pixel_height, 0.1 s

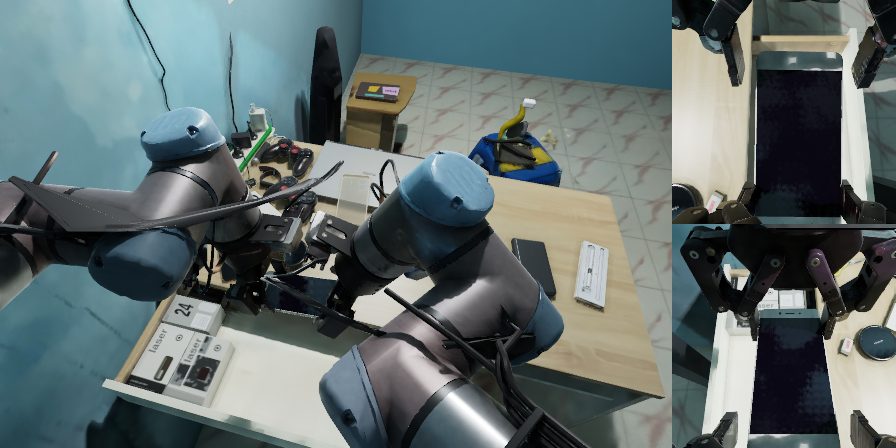R -9 519 269, -38 92 11, 28 0 96, 88. L -99 537 292, 20 98 -5, -26 0 -96, 68. Camera 762, 0 78 63, 100 -1 0

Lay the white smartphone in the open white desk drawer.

R328299241500500500500 L274290224500500500483
